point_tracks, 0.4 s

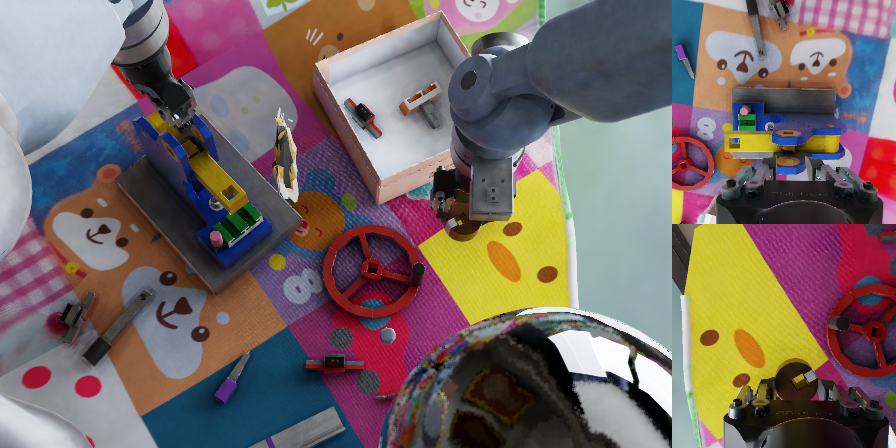R 157 -5 1135, 0 37 93, -100 -6 2, 45. L -176 -114 1015, 7 34 94, -67 -68 29, 32. Camera 1113, 0 -39 -92
0: (476.7, 179.0, 1.024)
1: (489.4, 221.1, 1.135)
2: (436.6, 218.2, 1.136)
10: (148.2, 66.7, 0.902)
11: (161.8, 105.7, 1.022)
12: (191.0, 136.3, 1.007)

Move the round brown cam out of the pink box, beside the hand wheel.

0: (488.3, 217.5, 1.038)
1: (481.7, 255.6, 1.149)
2: (465.7, 254.2, 1.150)
10: (148.3, 66.6, 0.902)
11: (161.7, 105.4, 1.023)
12: (191.3, 136.6, 1.007)
